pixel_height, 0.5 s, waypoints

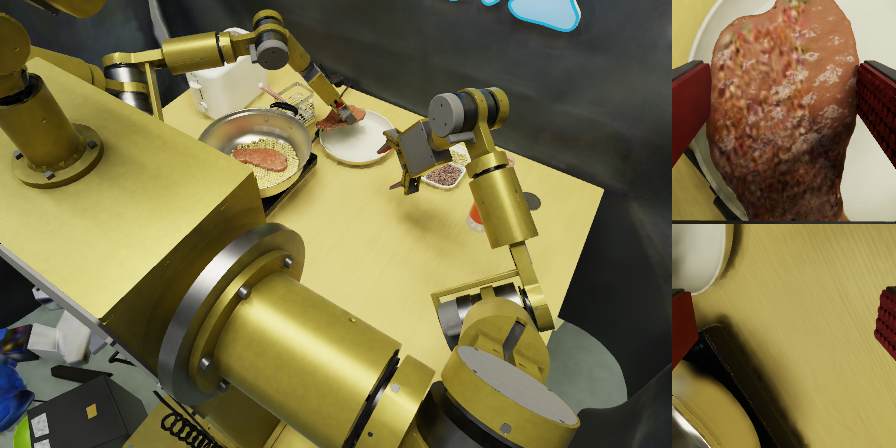R 117 732 680, -34 84 42, 33 52 -79, 77. L 26 780 933, 48 85 24, 46 -1 -89, 64. Camera 863, 0 81 58, 100 0 0

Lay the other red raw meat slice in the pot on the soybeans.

R388171129500499500501 L337095157501564500494
